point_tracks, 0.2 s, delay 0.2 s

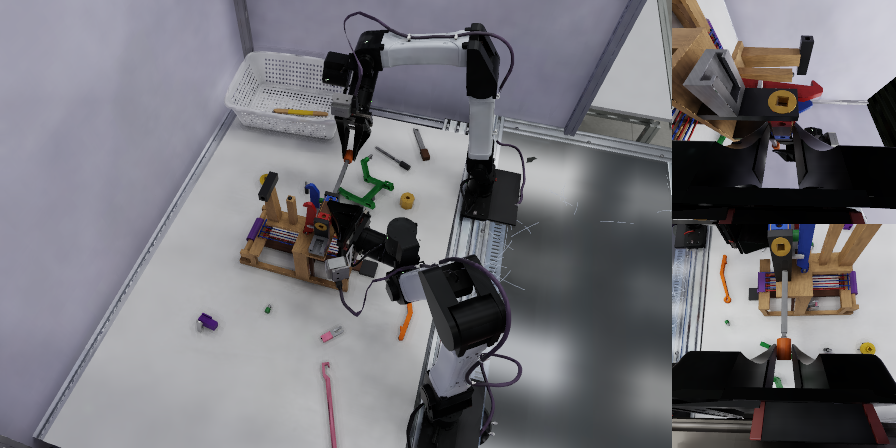R 32 -167 1192, -24 97 0, -95 -23 20, 20. L -9 -27 1083, -89 -38 26, 0 -56 -83, 30. Camera 1074, -1 -57 -82
0: (361.4, 104.7, 1.192)
1: (357.5, 155.4, 1.188)
2: (341.4, 151.9, 1.196)
10: (382.5, 232.6, 1.052)
11: (331.7, 204.5, 1.062)
12: (331.9, 218.1, 1.104)

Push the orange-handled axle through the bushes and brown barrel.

0: (362.9, 102.6, 1.180)
1: (353.8, 152.1, 1.170)
2: (345.6, 150.3, 1.174)
10: (382.5, 232.6, 1.052)
11: (331.8, 208.7, 1.075)
12: (331.9, 214.1, 1.091)
